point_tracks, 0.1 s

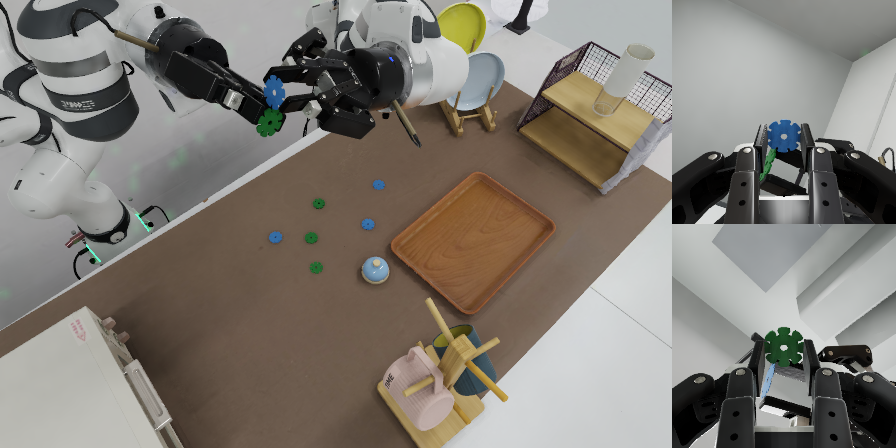R -76 -116 463, 70 56 -45, 54 1 84, 32. L -53 -136 445, -67 30 -68, -49 -86 11, 32. Camera 957, -1 -55 -83
0: (201.0, 69.2, 0.517)
1: (246.9, 109.2, 0.441)
2: (280.0, 120.0, 0.485)
10: (359.1, 81.2, 0.526)
11: (272.1, 69.1, 0.447)
12: (296.5, 111.1, 0.442)

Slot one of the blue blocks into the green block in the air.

0: (201.0, 69.1, 0.517)
1: (257.5, 112.6, 0.454)
2: (270.6, 116.8, 0.472)
10: (358.3, 85.4, 0.530)
11: (279.0, 86.5, 0.449)
12: (288.4, 102.7, 0.447)
